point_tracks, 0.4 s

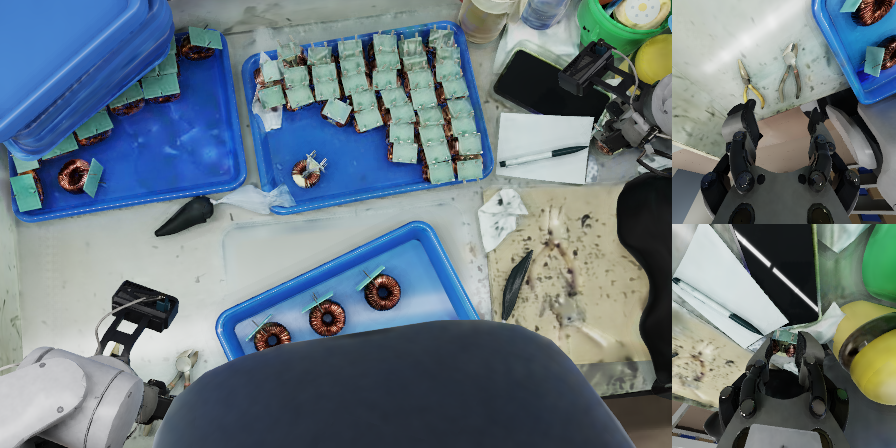R 388 -135 1042, -14 3 99, 70 -70 12, 32. L -232 206 894, 0 19 98, 95 31 -6, 66. Camera 1034, 0 -18 -98
0: (657.9, 114.1, 0.924)
1: (596.9, 141.4, 1.039)
2: (621.1, 116.2, 1.045)
10: (117.2, 396.9, 0.776)
11: (178.7, 404.4, 0.891)
12: (112.6, 381.6, 0.896)

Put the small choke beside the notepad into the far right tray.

0: (657.2, 114.0, 0.924)
1: (603.1, 133.7, 1.041)
2: (612.2, 123.9, 1.044)
10: (115.2, 381.6, 0.768)
11: (177.7, 390.4, 0.884)
12: (110.6, 367.4, 0.889)
